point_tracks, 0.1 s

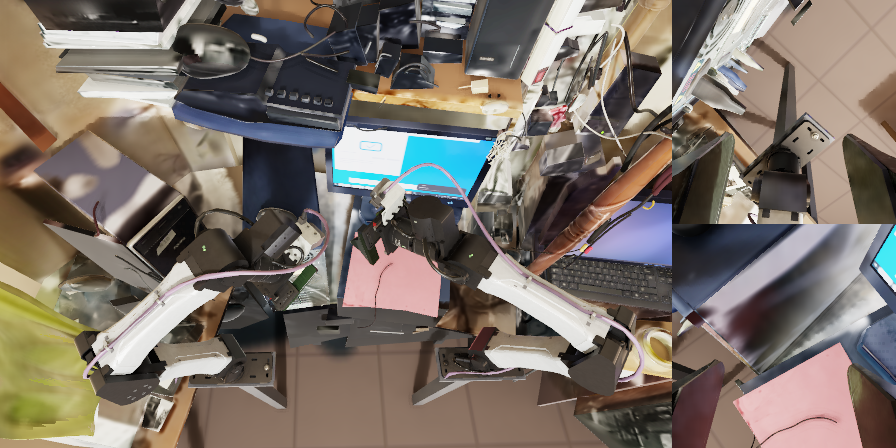R 70 9 825, -71 -31 64, 64 -66 39, 86. L -113 122 777, 32 17 93, 69 63 -36, 76. Camera 1002, -1 -51 -86
0: (412.9, 247.1, 0.749)
1: (352.5, 244.5, 0.805)
2: (381.7, 212.6, 0.846)
10: (251.3, 280.7, 0.665)
11: (296.9, 298.8, 0.760)
12: (267.5, 267.2, 0.794)

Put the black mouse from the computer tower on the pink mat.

0: (398.0, 241.1, 0.747)
1: (336.2, 243.9, 0.790)
2: (361.5, 208.0, 0.836)
10: (228.2, 284.1, 0.665)
11: (277.6, 295.5, 0.765)
12: (243.9, 268.2, 0.794)
